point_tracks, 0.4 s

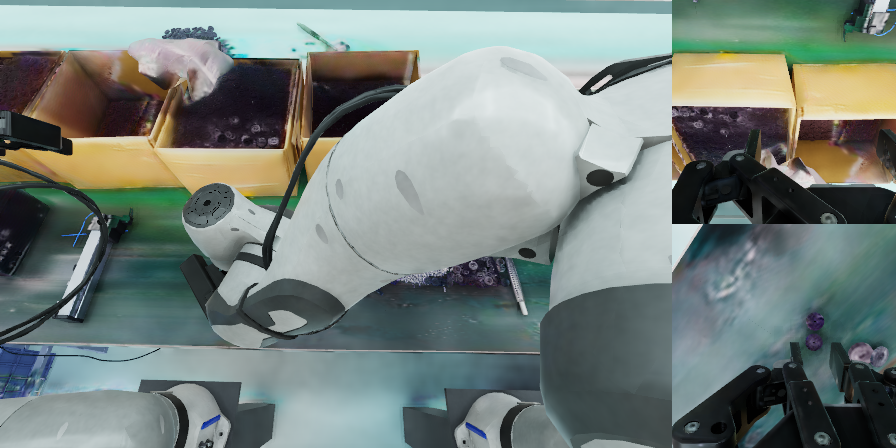R -156 134 696, 1 46 89, -59 -71 38, 27. L -405 -103 431, 1 1 100, -100 0 1, 88. Camera 713, 0 -47 -89
0: (251.8, 266.1, 0.589)
1: (270.5, 293.5, 0.687)
2: (259.6, 276.7, 0.705)
10: (-78.6, 118.1, 0.311)
11: (-1.4, 148.6, 0.431)
12: (77.0, 148.4, 0.430)

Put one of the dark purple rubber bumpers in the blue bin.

0: (254.3, 269.4, 0.609)
1: (271.9, 295.4, 0.707)
2: (261.3, 278.9, 0.724)
10: (-78.7, 118.1, 0.311)
11: (-1.5, 148.6, 0.431)
12: (76.9, 148.5, 0.430)
